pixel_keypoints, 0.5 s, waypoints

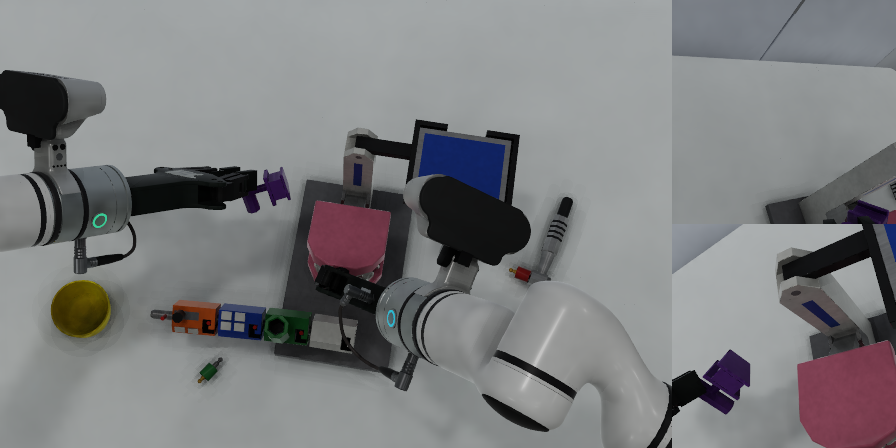R 5 56 950, -37 -10 92, 84 39 38, 15. L -90 -41 944, 67 -14 73, 74 17 -65, 11. Camera 1029, 0 -33 -94

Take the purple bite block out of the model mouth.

R554683523494608519512616514 L286506481398471490384477482
